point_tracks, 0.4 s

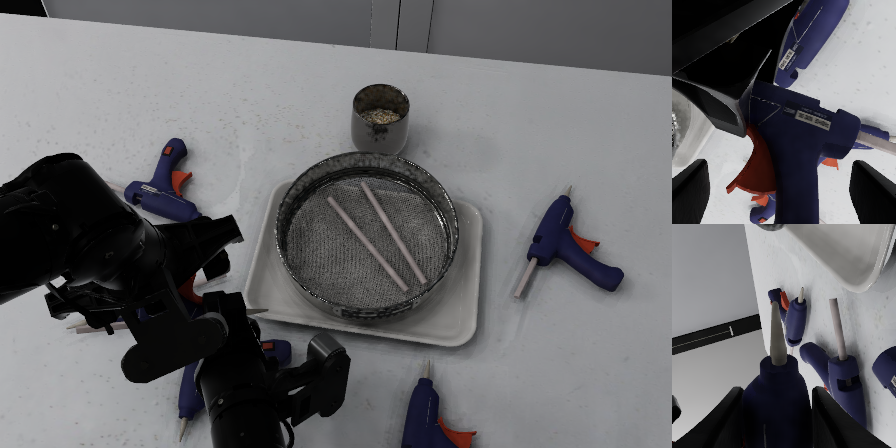R -115 89 697, -32 -58 75, -10 81 58, 30. L -153 56 662, 4 27 96, -92 40 -8, 76. Camera 718, 0 -57 -82
0: (244.6, 412.7, 0.607)
1: (217.1, 296.6, 0.682)
2: (216.9, 334.7, 0.712)
10: (127.4, 254.5, 0.546)
11: (119.3, 306.1, 0.658)
12: (217.4, 263.9, 0.665)

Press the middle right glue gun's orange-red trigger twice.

0: (274.8, 384.7, 0.600)
1: (233.1, 314.1, 0.700)
2: (235.4, 332.2, 0.707)
10: (107.0, 221.6, 0.487)
11: (123.0, 258.3, 0.606)
12: (203.8, 230.6, 0.604)
